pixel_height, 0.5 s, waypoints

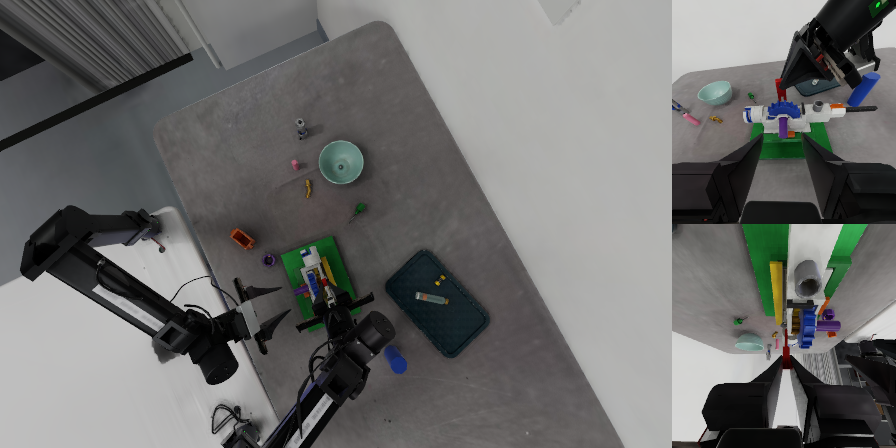R -24 766 -54, -27 71 65, -93 0 -38, 9. L -126 781 -91, 78 51 36, 36 9 -93, 49. Camera 936, 0 99 11, 100 0 0

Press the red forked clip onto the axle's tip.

R324285161500499501491 L281301155500500500501
